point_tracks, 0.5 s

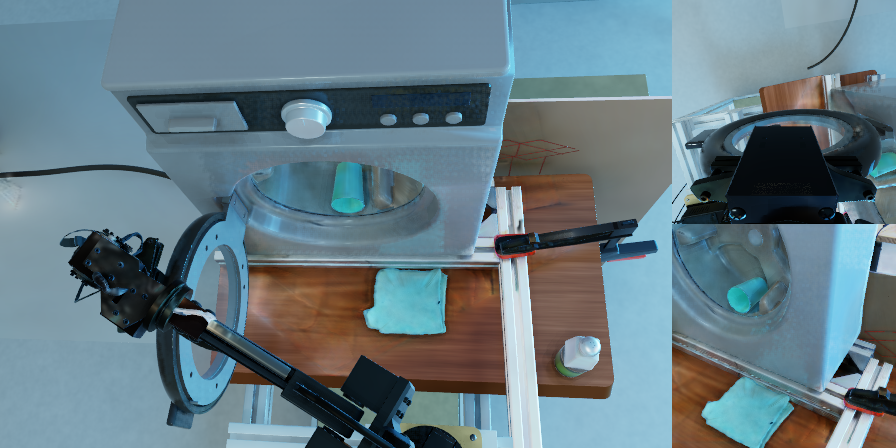R -202 78 674, 0 30 96, 21 -93 29, 5. Camera 938, -14 -38 -92
0: (115.8, 269.8, 0.560)
1: (150.2, 305.2, 0.671)
2: (157.1, 283.1, 0.678)

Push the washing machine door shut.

0: (246.0, 280.2, 0.540)
1: (251.7, 294.9, 0.657)
2: (249.9, 272.7, 0.660)
